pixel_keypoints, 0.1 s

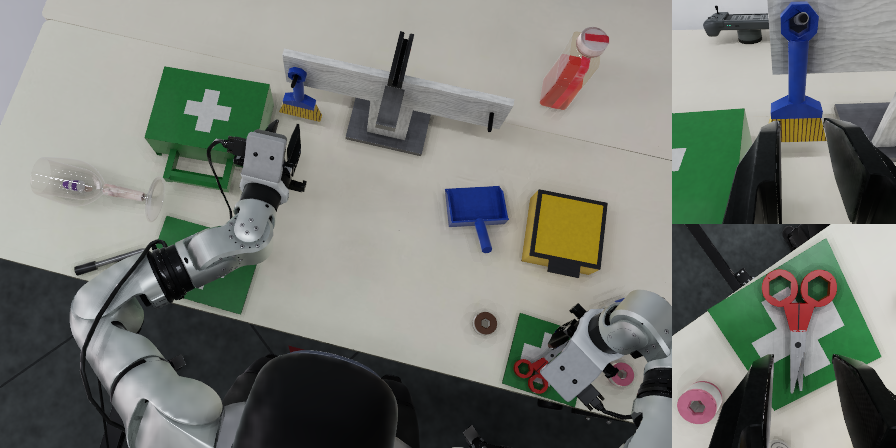R 303 173 862, -18 41 89, -66 -72 20, 30. L -68 -127 876, 25 -85 47, 97 24 -7, 23. Camera 940, 0 -26 -97

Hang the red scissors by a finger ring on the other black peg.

R769662519735721516706675517 L423471500468367500433354500
